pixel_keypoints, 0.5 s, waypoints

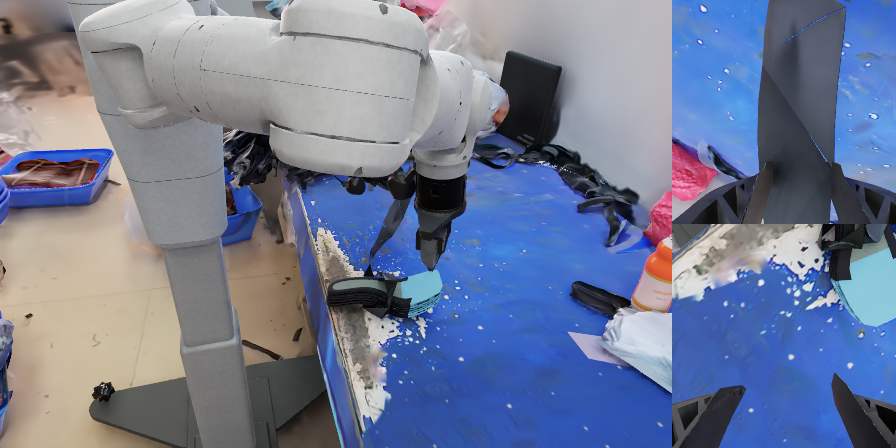R 160 54 763, 7 82 56, 42 -54 73, 55. L 156 -70 1085, 69 50 51, -54 -11 83, 33. Camera 683, 0 -84 -54

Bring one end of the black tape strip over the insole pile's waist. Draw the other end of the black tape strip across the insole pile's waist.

R660517263611634315655599299 L537423392584467357586474380
